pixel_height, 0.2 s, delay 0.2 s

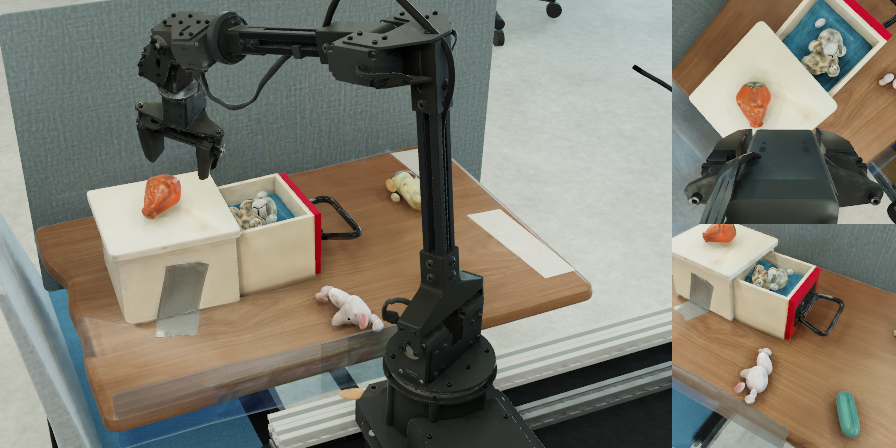R -163 531 972, -6 97 24, 92 15 -36, 55. Camera 725, 0 53 85, 100 -1 0

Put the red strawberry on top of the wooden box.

done
